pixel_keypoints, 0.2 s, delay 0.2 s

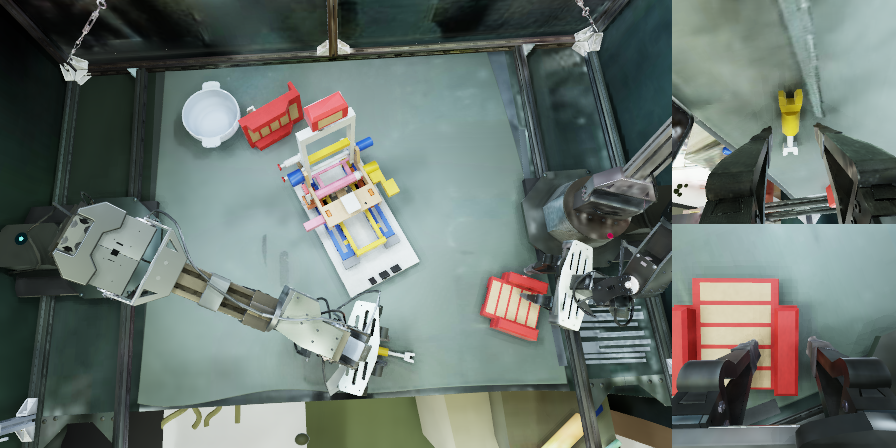R 370 114 822, -30 14 94, 32 -92 23, 39. L 87 239 803, 38 31 87, 20 -95 25, 34. Camera 861, -1 -26 -97

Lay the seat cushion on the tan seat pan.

R741585503686609503693562504 L526686494550667495544715494
